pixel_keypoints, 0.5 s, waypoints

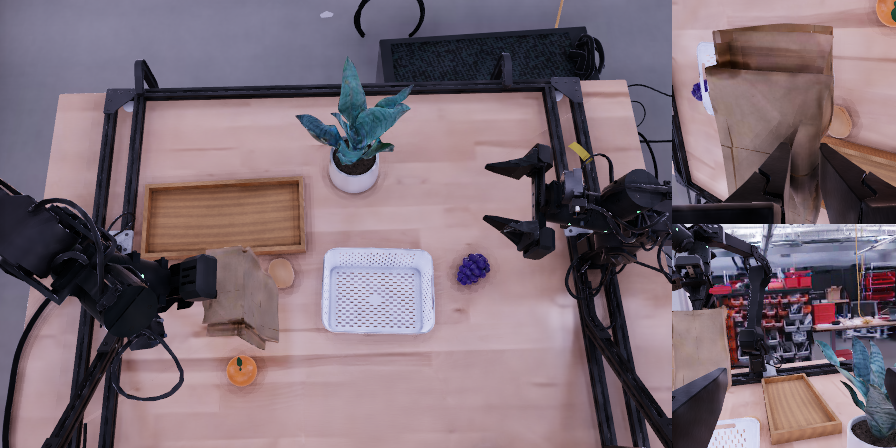R 235 -47 825, -98 -18 -9, 13 -91 39, 80. L -181 95 753, 57 24 79, -82 21 53, 10. Camera 1003, -1 -33 -94

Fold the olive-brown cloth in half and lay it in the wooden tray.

R729475500654498500655410500 L274512526342543522352540530
